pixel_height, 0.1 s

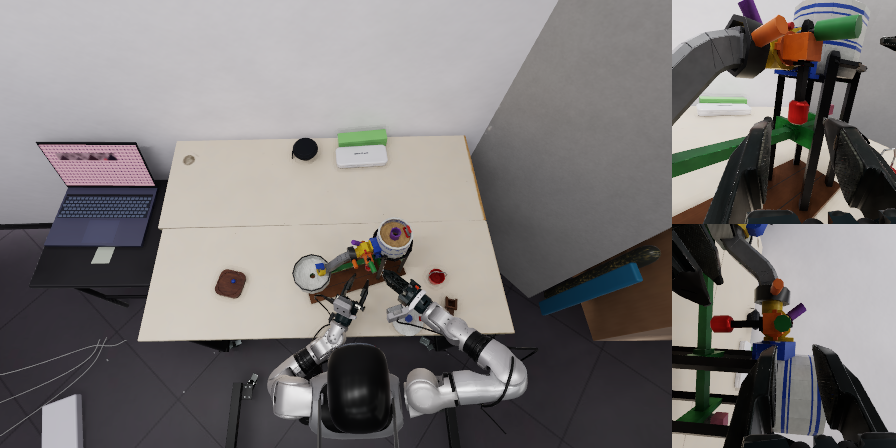R 125 880 274, -73 9 68, -8 -100 3, 27. L 59 964 284, 42 -28 86, 87 -14 -47, 37. Camera 1116, -1 90 44, 100 1 0

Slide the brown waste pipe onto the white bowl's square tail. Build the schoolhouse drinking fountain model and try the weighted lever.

R385277233498498499501 L360281152501500501501
